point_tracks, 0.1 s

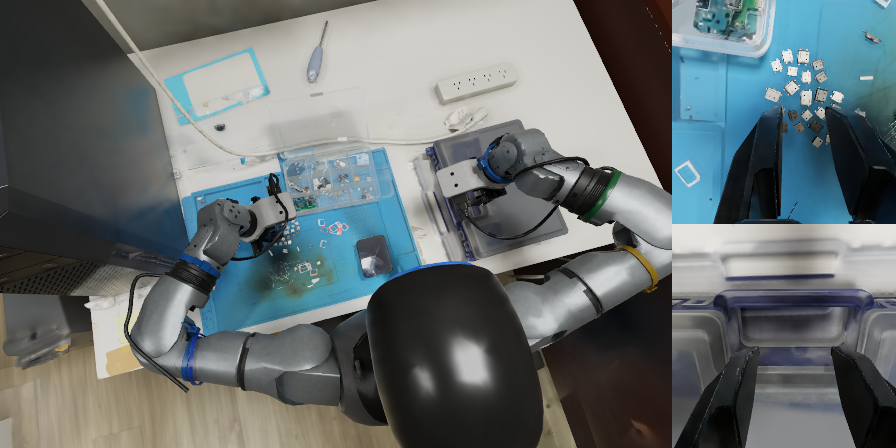R 251 -62 659, -8 25 97, -26 -94 22, 42. L -114 10 689, 40 10 91, 34 91 -25, 23. Camera 709, 0 -21 -98
0: (502.5, 165.0, 0.543)
1: (473.8, 206.3, 0.652)
2: (462.7, 176.3, 0.666)
10: (239.4, 222.5, 0.579)
11: (281.9, 239.1, 0.683)
12: (275.5, 219.2, 0.694)

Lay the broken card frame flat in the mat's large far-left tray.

0: (502.4, 165.1, 0.543)
1: (473.7, 206.1, 0.652)
2: (462.8, 176.7, 0.665)
10: (267.1, 222.0, 0.575)
11: (301.9, 246.6, 0.677)
12: (302.9, 224.8, 0.687)
